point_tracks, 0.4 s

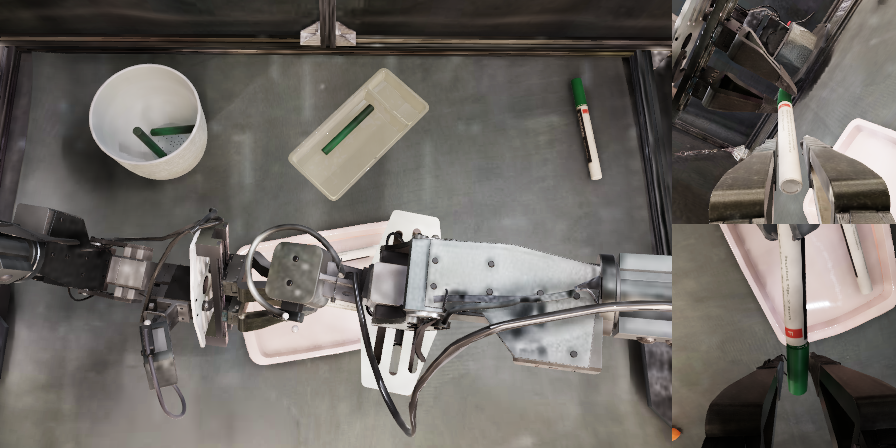R 60 87 574, -1 25 97, 21 -95 24, 14. L -29 75 579, 98 17 -2, -12 75 65, 16. Camera 703, 1 -25 -97
0: (411.8, 295.2, 0.457)
1: (392.1, 327.1, 0.570)
2: (398.3, 294.1, 0.578)
10: (191.4, 277.7, 0.582)
11: (305.6, 309.7, 0.591)
12: (308.5, 286.4, 0.568)

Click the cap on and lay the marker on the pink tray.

0: (408.0, 295.3, 0.455)
1: (387.7, 319.8, 0.569)
2: (391.4, 300.2, 0.574)
10: (190.0, 276.4, 0.582)
11: (303.8, 313.6, 0.595)
12: (307.6, 279.2, 0.561)
